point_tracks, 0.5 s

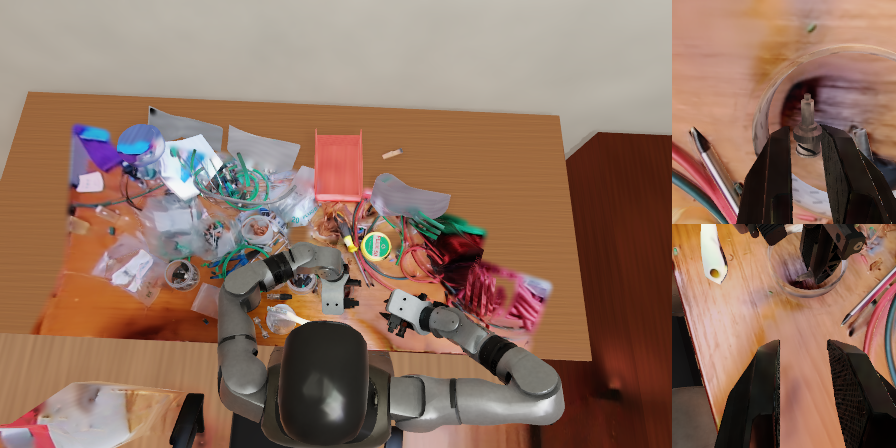R 107 182 924, -66 -4 75, 39 -87 29, 21. L 17 158 1039, 22 45 87, -97 3 23, 13. Camera 1051, 1 -31 -95
0: (432.0, 320.9, 0.834)
1: (382.4, 318.1, 0.918)
2: (389.2, 300.2, 0.930)
10: (331.9, 271.7, 0.935)
11: (336.4, 289.4, 1.042)
12: (349.9, 289.4, 1.035)

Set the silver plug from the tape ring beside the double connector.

0: (431.9, 321.1, 0.834)
1: (382.4, 317.9, 0.918)
2: (389.1, 300.6, 0.930)
10: (331.9, 270.0, 0.913)
11: (338.8, 288.1, 1.020)
12: (347.8, 288.2, 1.015)
